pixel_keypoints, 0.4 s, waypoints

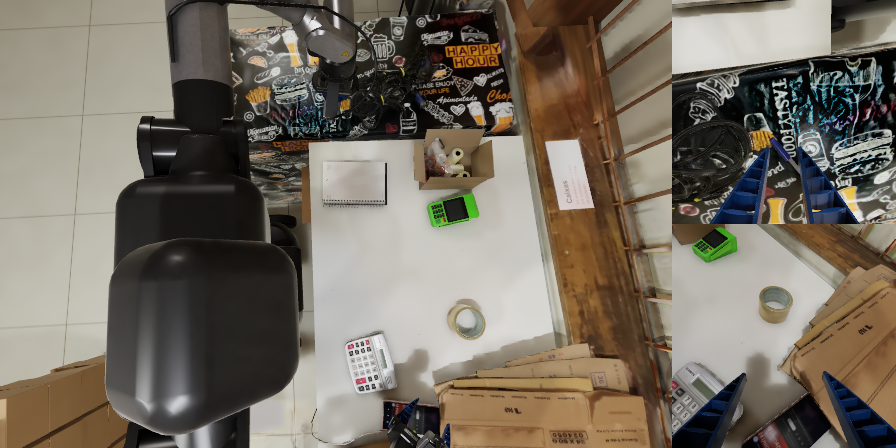R 212 432 744, 56 -38 73, 77 56 -30, 76. L -7 -363 963, -4 18 98, -100 -7 -3, 28. Camera 1000, 0 -17 -99

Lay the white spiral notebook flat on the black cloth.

R576853496564770517599792529 L511342466500359472515377471
